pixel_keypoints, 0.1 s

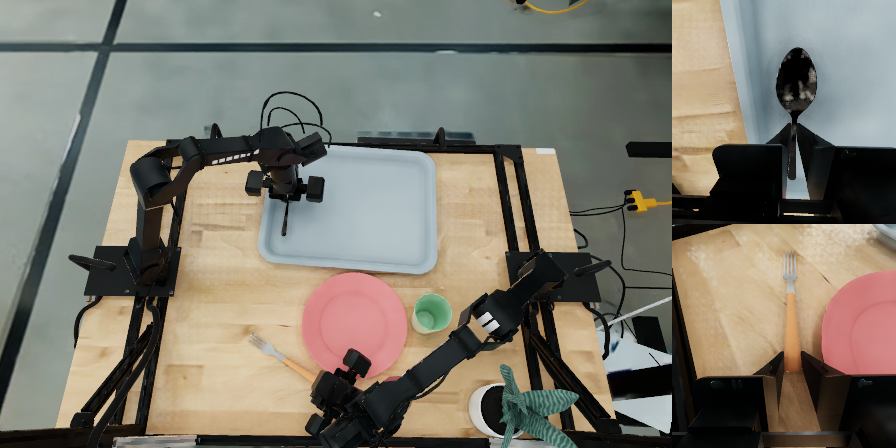R -31 357 951, -56 0 83, 51 -79 34, 18. L -123 -61 1099, -1 41 91, 99 10 -3, 5. Camera 1031, 1 -40 -91

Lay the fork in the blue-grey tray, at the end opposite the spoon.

R518764486484742491489730485 L454423530461458528455457527
